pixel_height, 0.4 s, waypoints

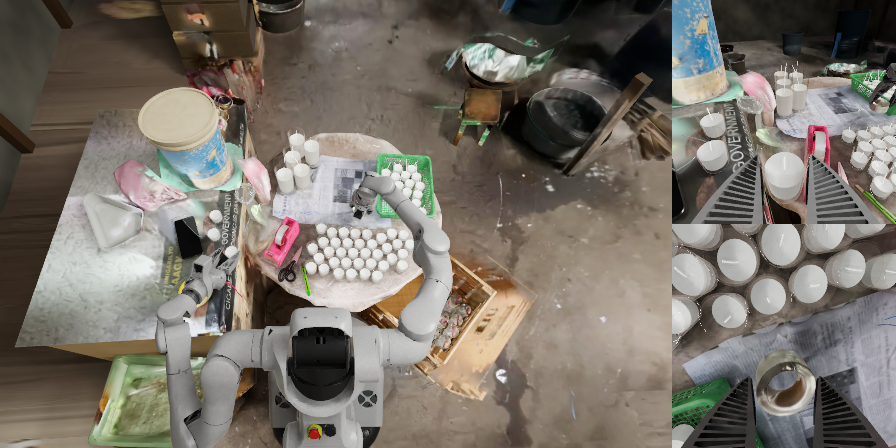R 125 1350 798, -2 96 29, -93 -12 35, 69. L -366 1174 510, 25 50 83, 96 0 -29, 50. Camera 1453, 1 88 47, 100 -1 0

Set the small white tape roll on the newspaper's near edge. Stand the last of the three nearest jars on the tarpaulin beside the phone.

R358213052500498500490 L209249267500489500491
